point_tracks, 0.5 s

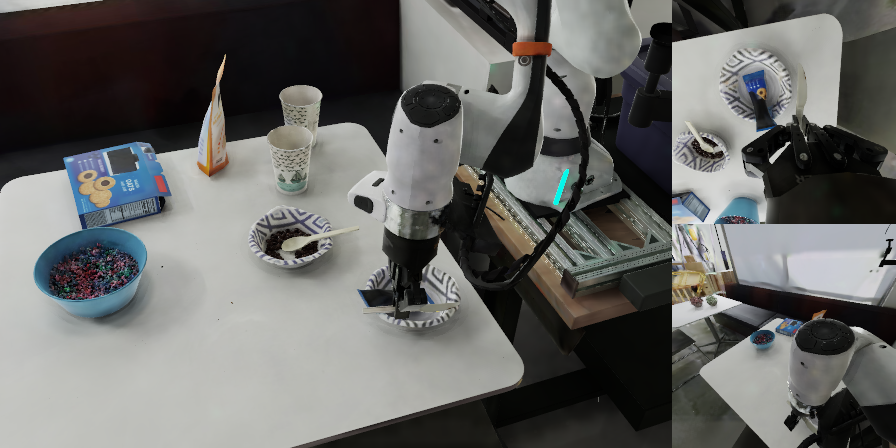R 95 122 1042, -4 76 65, 16 65 -74, 12. Camera 852, 1 -77 -64
0: (409.9, 246.7, 0.964)
1: (398.7, 299.6, 1.054)
2: (403.6, 315.5, 1.030)

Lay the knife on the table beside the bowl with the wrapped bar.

0: (399.2, 308.9, 0.979)
1: (390.1, 360.4, 1.062)
2: (398.0, 369.7, 1.049)
